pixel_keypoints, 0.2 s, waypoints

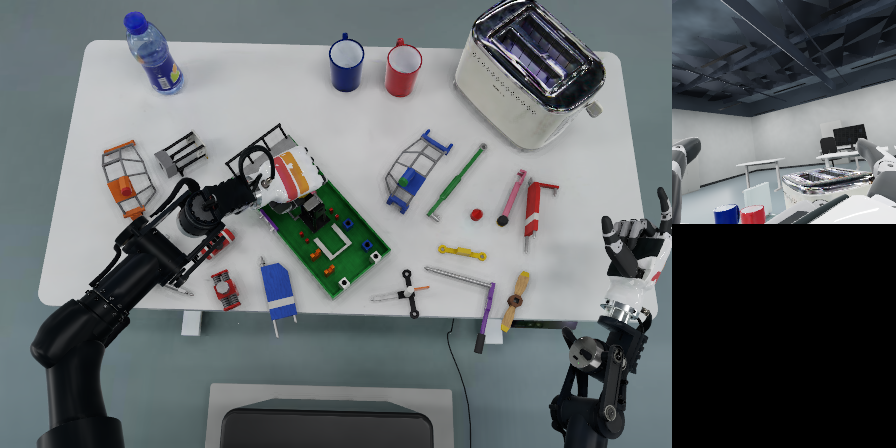R 467 -28 809, -32 -91 -26, 88 -39 27, 105, tips -6 68 201, -8 195 210, -16 119 145, -37 123 145, -55 128 144. L -60 -55 967, 7 23 97, 80 -59 8, 21, tips -16 123 184, -11 173 184, 1 134 131, 21 141 129, 39 150 128. Camera 1023, 0 -29 -96

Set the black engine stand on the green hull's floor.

R810575500769495501825452499 L458426502473454501464462503i500500500
